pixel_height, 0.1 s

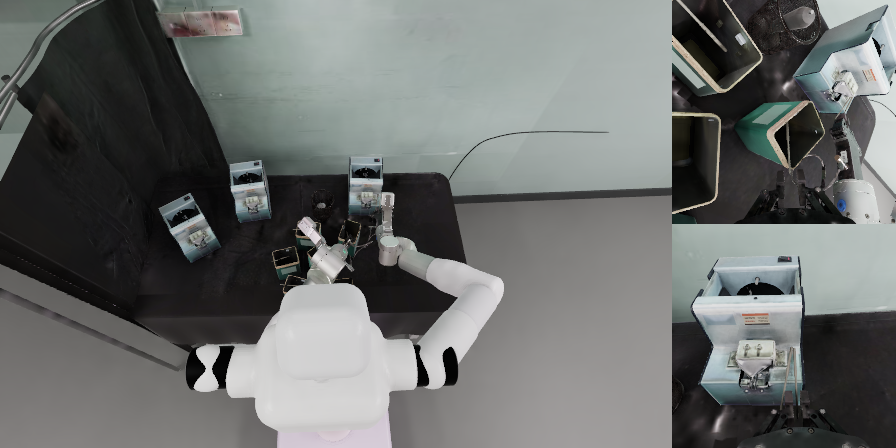R 177 1230 736, 0 48 88, 100 0 0, 8. L 55 1163 568, 24 76 61, 58 -61 54, 13. Camera 1319, 1 88 48, 100 -1 0

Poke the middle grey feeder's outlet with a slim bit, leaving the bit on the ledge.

R381212104501498499499 L348243157500500500501
